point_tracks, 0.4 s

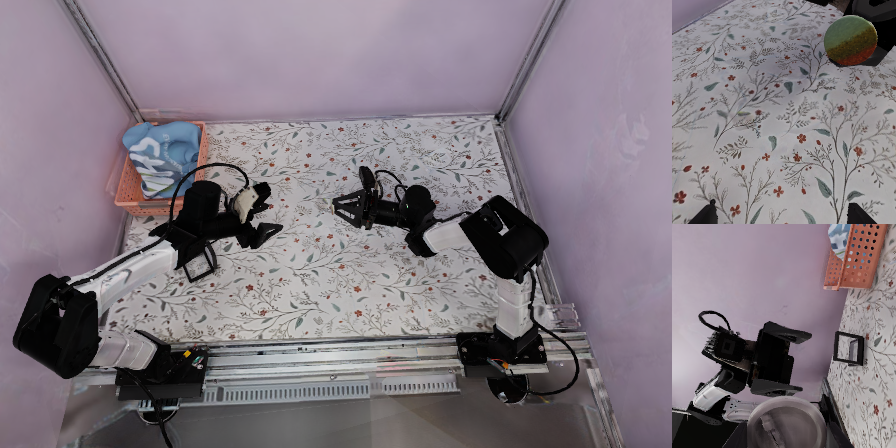R 3 -44 954, -99 -15 -1, -6 35 93, 42. L -153 -15 951, 75 -14 64, 53 72 -46, 70. Camera 995, 0 -49 -87
0: (387.3, 213.1, 0.954)
1: (337.9, 200.3, 0.925)
2: (336.3, 210.6, 0.983)
10: (223.4, 225.0, 0.874)
11: (279.7, 231.6, 0.930)
12: (262.4, 204.5, 0.972)

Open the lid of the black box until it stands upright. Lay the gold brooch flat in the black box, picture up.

0: (387.3, 213.0, 0.955)
1: (337.9, 200.7, 0.927)
2: (336.4, 210.2, 0.980)
10: (240.3, 217.3, 0.904)
11: (297.5, 223.1, 0.917)
12: (287.2, 191.1, 0.956)
